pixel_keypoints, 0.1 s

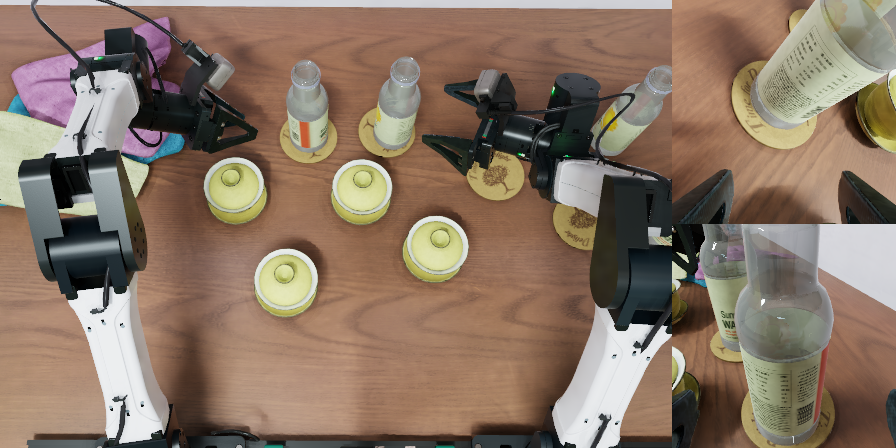R 158 -161 913, -90 -31 31, 41 -85 34, 90. L -143 -152 936, 82 5 56, 46 53 -71, 52. Camera 913, 2 -34 -94

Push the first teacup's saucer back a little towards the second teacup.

R686371500592385499618294501 L330335508409360524403348491
